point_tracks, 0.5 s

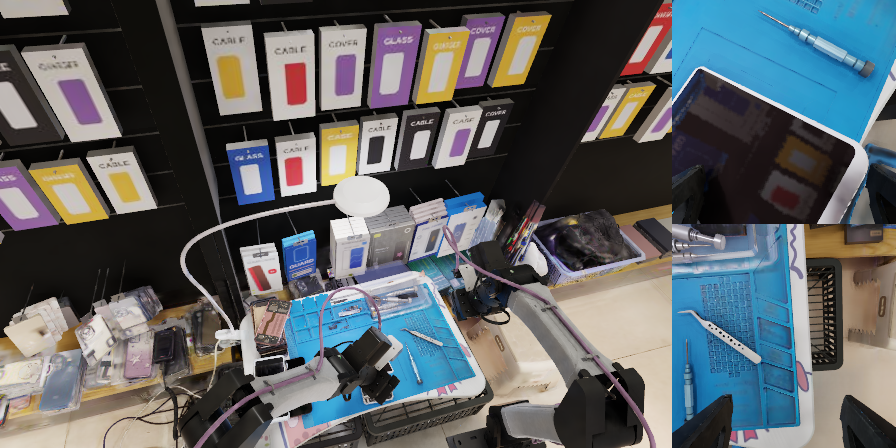R 321 207 941, -6 41 91, 98 -15 13, 55. L 101 357 926, 42 33 85, 67 51 -53, 84. Camera 1000, 0 -68 -74
0: (486.4, 296.6, 0.832)
1: (451.9, 310.7, 0.936)
2: (480.2, 305.3, 0.946)
10: (359.1, 371.1, 0.824)
11: (393.6, 387.1, 0.898)
12: (362.2, 356.3, 0.954)

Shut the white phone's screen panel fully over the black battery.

0: (484.8, 294.7, 0.834)
1: (450.0, 308.8, 0.938)
2: (477.9, 303.4, 0.949)
10: (374.6, 365.7, 0.829)
11: (401.4, 377.7, 0.918)
12: (359.9, 361.9, 0.953)
